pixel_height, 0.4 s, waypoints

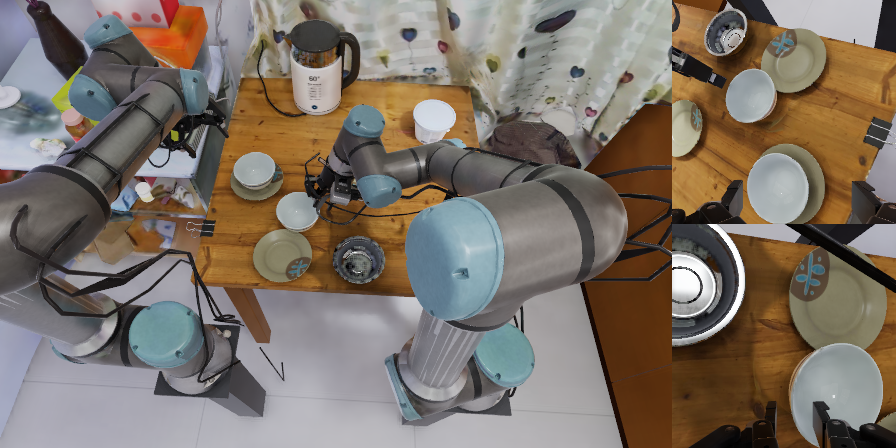R -27 882 582, -29 96 2, -96 -29 5, 33. L -289 751 657, 40 91 -7, -86 35 -37, 87. Camera 981, 1 86 51, 100 -1 0

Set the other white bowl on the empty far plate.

R318212055500500500499 L211146230500500500501
